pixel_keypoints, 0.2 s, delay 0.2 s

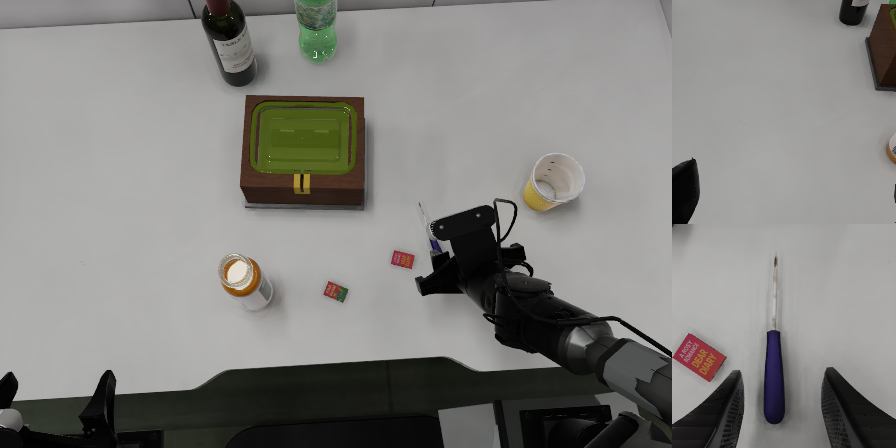R 163 41 826, -17 -23 96, 95 -31 9, 40. L -295 171 622, -1 -62 78, 100 -4 -2, 99. Camera 862, 0 -26 -97

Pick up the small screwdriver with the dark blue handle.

R641576514588548511624530512
